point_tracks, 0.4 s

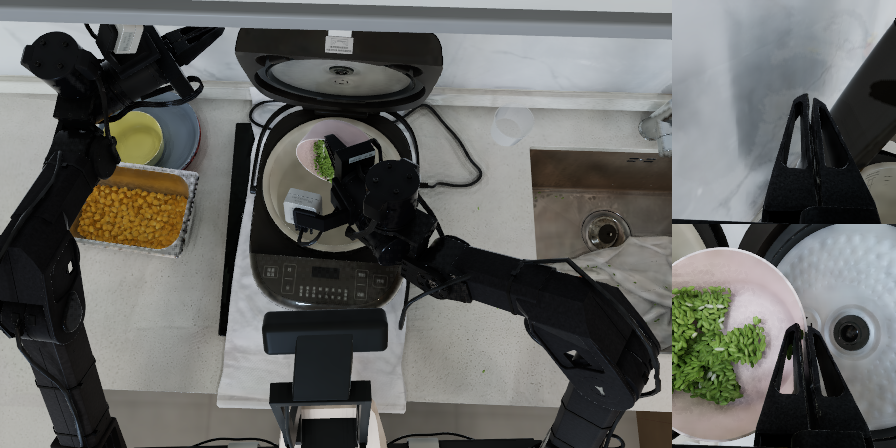R -6 -110 728, -41 -73 55, 0 -60 -80, 3. L -156 -249 674, 85 -53 5, 52 82 -23, 0. Camera 993, 0 -26 -97
0: (371.1, 205.5, 0.662)
1: (331.7, 149.3, 0.737)
2: (331.6, 137.2, 0.719)
10: (130.3, 76.0, 0.668)
11: (216.5, 33.4, 0.672)
12: (209.1, 21.8, 0.677)

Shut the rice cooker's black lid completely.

0: (362.8, 220.0, 0.669)
1: (323.7, 158.0, 0.736)
2: (320.1, 150.0, 0.719)
10: (129.5, 72.3, 0.668)
11: (216.1, 30.6, 0.673)
12: (208.7, 18.8, 0.677)
